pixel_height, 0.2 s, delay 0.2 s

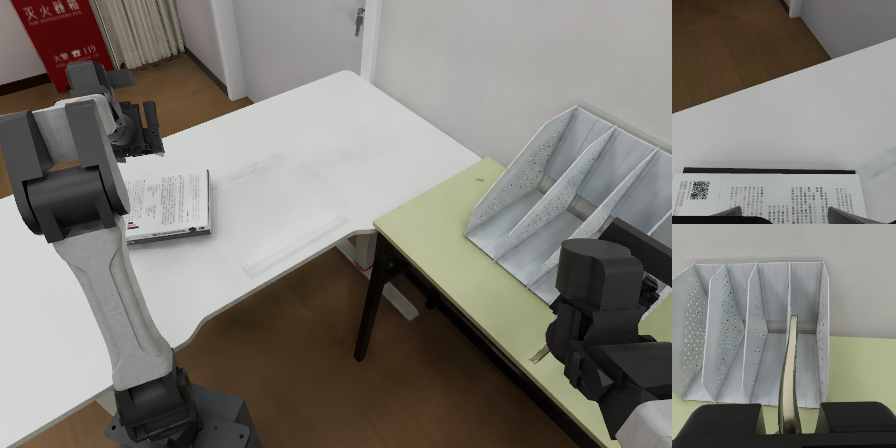R 355 499 305, 66 38 65, 69 5 -72, 8. L -390 585 696, -9 69 72, 98 -7 20, 74. Camera 716, 2 75 66, 100 -2 0

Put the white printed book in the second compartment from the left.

R608310220501507493492 L137170099489498505500
